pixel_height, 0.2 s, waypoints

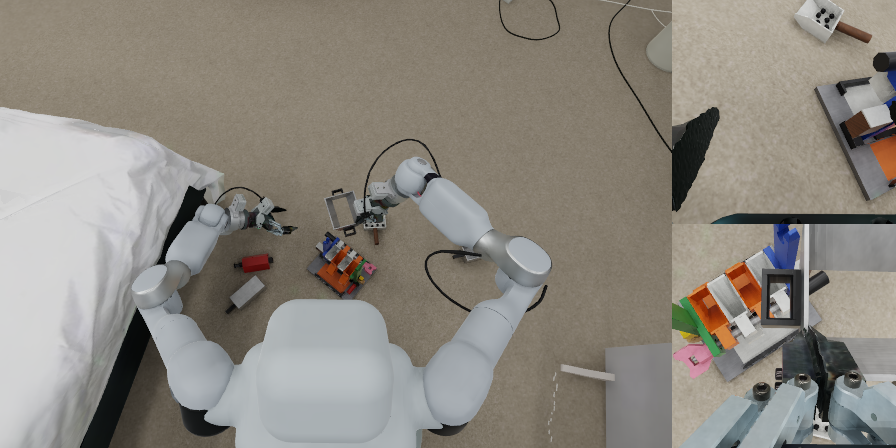R 68 1220 445, -48 87 -14, -28 0 96, 3. L -155 1350 508, 81 54 21, 44 -35 -83, 101. Camera 1495, 0 94 34, 100 0 0

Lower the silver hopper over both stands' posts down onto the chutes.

R358234274499488501497 L292219144500500500501
